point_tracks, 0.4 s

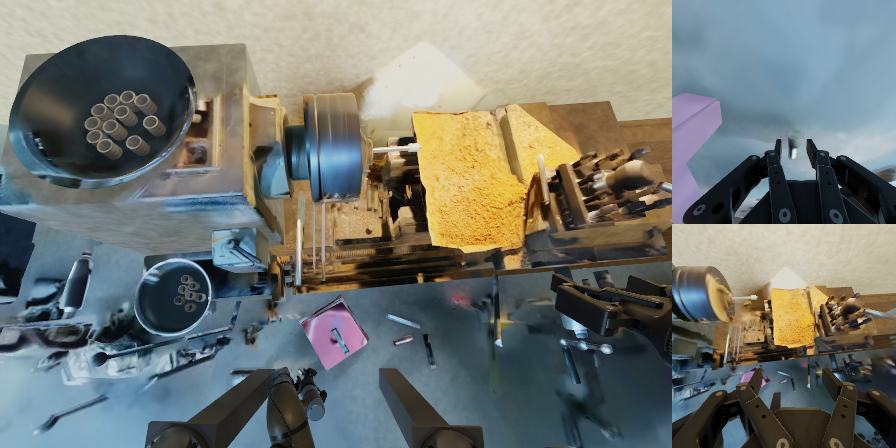R 320 73 371, 5 -19 98, 100 1 -4, 88. L -172 760 1494, -30 2 96, -69 69 -23, 41. Camera 1646, -1 -27 -96
0: (703.5, 335.5, 0.253)
1: (547.1, 281.0, 0.373)
2: (635.9, 282.7, 0.368)
10: (306.8, 386.2, 1.380)
11: (297.7, 379.1, 1.487)
12: (306.3, 369.3, 1.501)

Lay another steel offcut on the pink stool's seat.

0: (703.5, 335.5, 0.253)
1: (547.1, 281.0, 0.373)
2: (636.0, 282.7, 0.368)
10: (306.6, 386.5, 1.377)
11: (300.4, 376.1, 1.490)
12: (303.3, 372.8, 1.494)
